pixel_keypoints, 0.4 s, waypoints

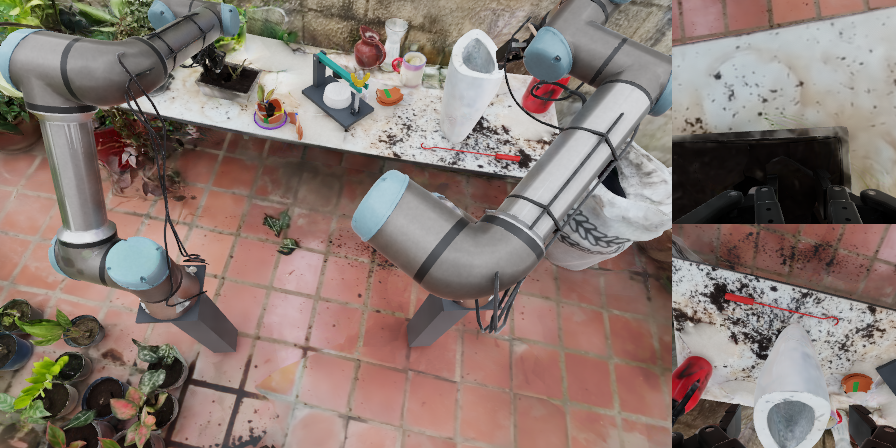R 425 -370 859, 0 0 100, -100 5 0, 88. L -418 -508 1246, -2 49 87, -95 -28 13, 33. Camera 947, 2 -49 -87

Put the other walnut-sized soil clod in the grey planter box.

L367230505367274506387281504
